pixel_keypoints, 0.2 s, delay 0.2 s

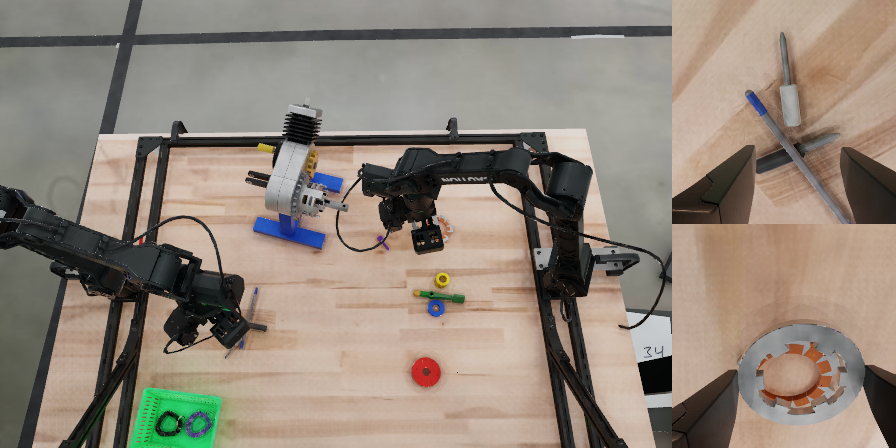R 198 -6 1082, 25 34 91, -12 -92 38, 58. L -220 199 987, 25 56 79, -69 -46 56, 39. Camera 1053, -3 -38 -92

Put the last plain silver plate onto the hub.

R594474450565513465567468451 L364607500384634500400659500
